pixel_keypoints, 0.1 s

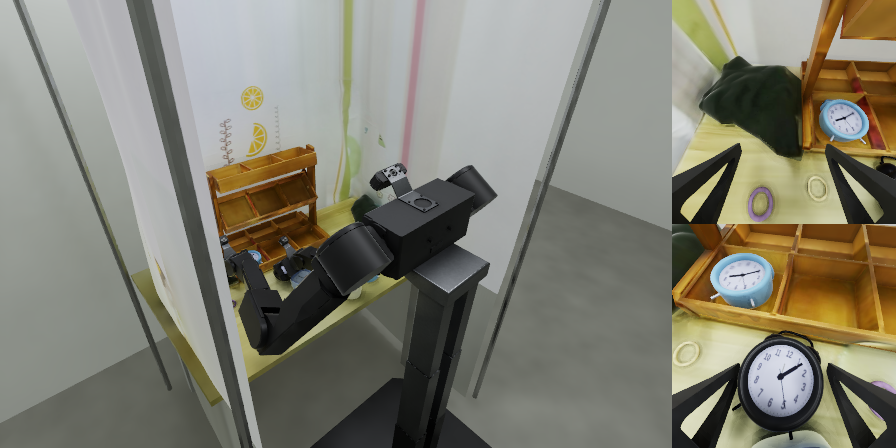R -192 166 1547, -53 30 79, 68 -41 61, 99. L -387 152 1433, -50 16 85, 77 -35 52, 97. Base. Camera 1045, 0 -83 -56

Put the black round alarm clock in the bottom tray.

R465555499441574505459557494 L402560500408553502376575498 B500500500
